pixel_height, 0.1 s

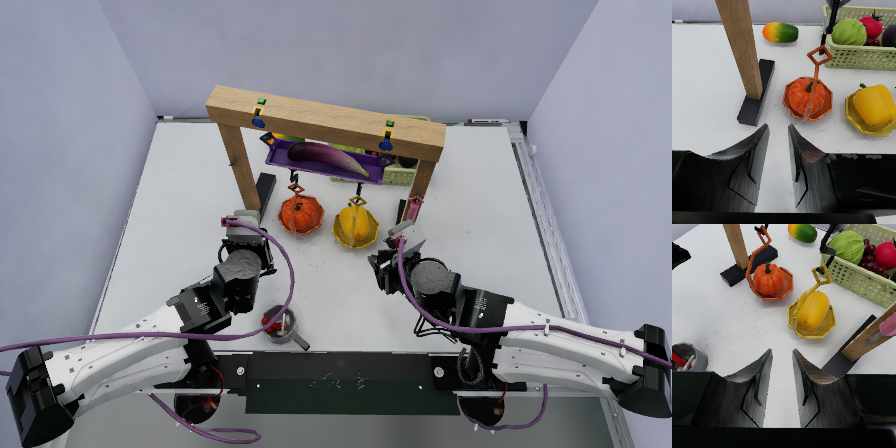R 92 739 361, -53 25 81, 84 2 54, 22. L -154 753 420, 5 18 98, 100 -4 -4, 22. Camera 944, 1 86 51, 100 -1 0

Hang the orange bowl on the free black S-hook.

R376256204500500500499 L260236183497502504499
